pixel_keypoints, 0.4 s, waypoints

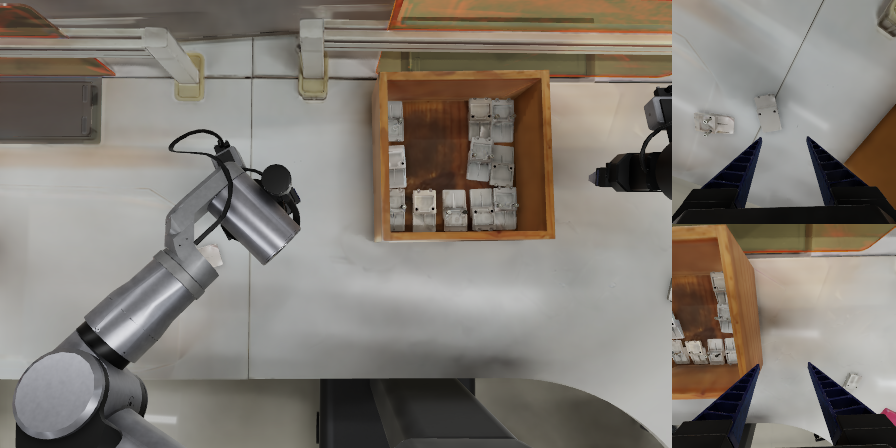R 456 -77 774, -2 -12 99, 100 -1 2, 71. L -129 -21 853, -9 -6 99, 88 -48 5, 68. Camera 952, 2 -5 -100

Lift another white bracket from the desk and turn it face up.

R829433500748430500806429500 L412490525438466521395505522
